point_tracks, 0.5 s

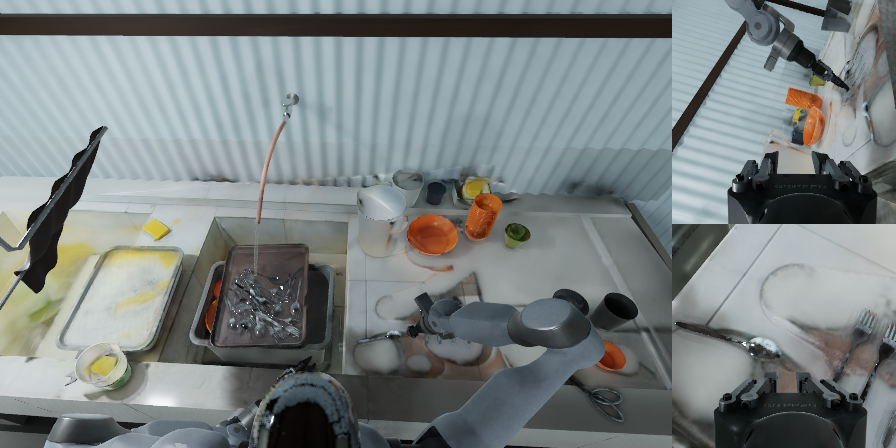R 269 386 1271, -15 41 90, 87 -37 32, 22. L -75 423 1074, 70 -55 46, 20 77 60, 41. Camera 1296, -2 -65 -76
0: (423.0, 326.1, 1.163)
1: (405.9, 333.9, 1.264)
2: (415.3, 328.4, 1.277)
10: (281.1, 393.4, 1.018)
11: (313.8, 368.2, 1.092)
12: (308.9, 357.5, 1.055)

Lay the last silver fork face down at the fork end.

0: (394.9, 318.0, 1.177)
1: (385.0, 336.6, 1.258)
2: (387.8, 326.1, 1.283)
10: (281.1, 393.4, 1.018)
11: (313.9, 368.4, 1.092)
12: (308.9, 357.5, 1.055)
